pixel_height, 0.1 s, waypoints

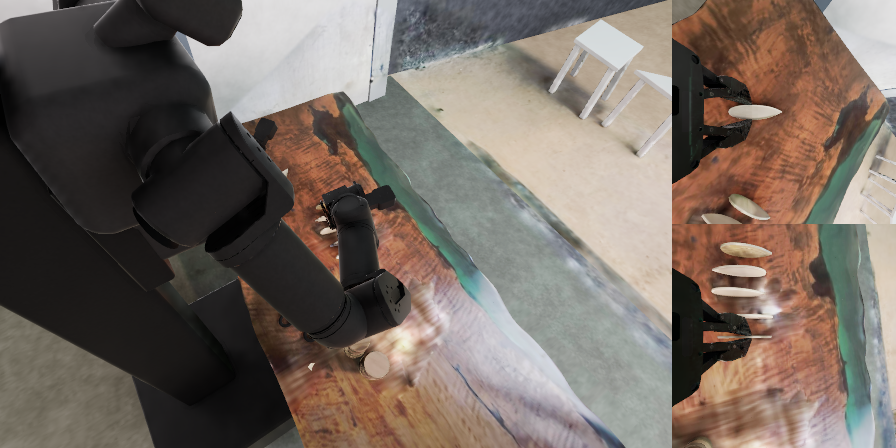R 57 932 550, 17 98 6, 37 0 -93, 5. L -193 942 803, 20 91 37, 90 -2 -44, 30. Camera 960, 0 83 56, 100 0 0

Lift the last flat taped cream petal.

R355249028500500502512 L281179045492508492489
